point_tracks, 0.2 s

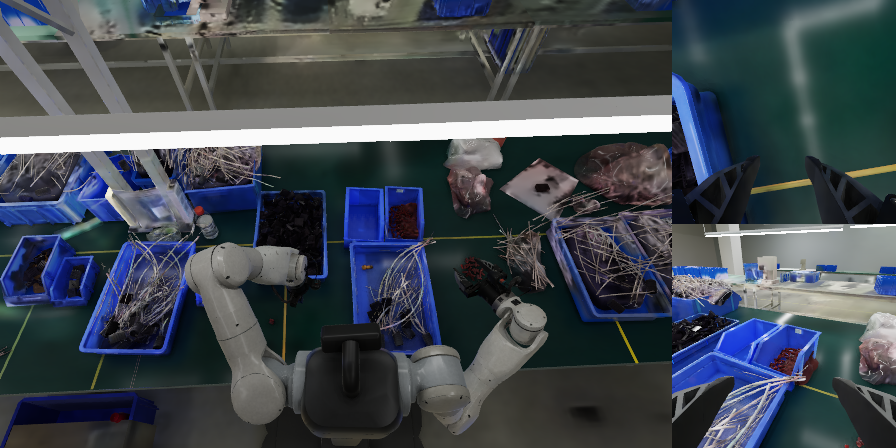R 421 140 1163, -41 -56 72, 90 -36 23, 82. L -124 254 1306, 8 53 84, -18 84 -51, 39. Camera 1321, -1 -56 -83
0: (493.1, 293.5, 1.077)
1: (453.2, 273.7, 1.152)
2: (479.2, 261.3, 1.175)
10: (295.9, 281.1, 1.204)
11: (299.9, 301.9, 1.291)
12: (303.6, 286.6, 1.321)

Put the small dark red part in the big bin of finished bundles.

10: (290.6, 284.8, 1.202)
11: (294.5, 305.4, 1.288)
12: (298.7, 290.1, 1.318)
